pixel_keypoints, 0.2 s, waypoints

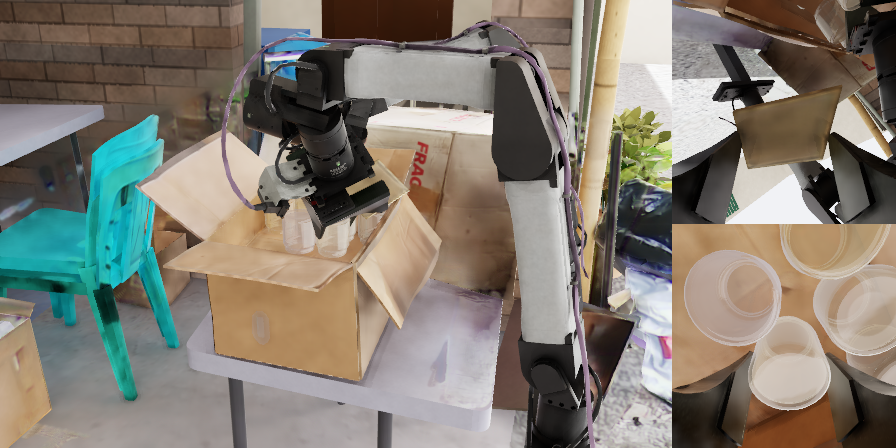R -8 1 1285, -27 67 69, 78 -27 56, 59. L 43 -53 1045, 17 48 86, -42 -75 51, 76. Camera 693, -1 -92 -39

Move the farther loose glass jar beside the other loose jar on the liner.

R515431499479512500512494498 L517373500517412499543480502
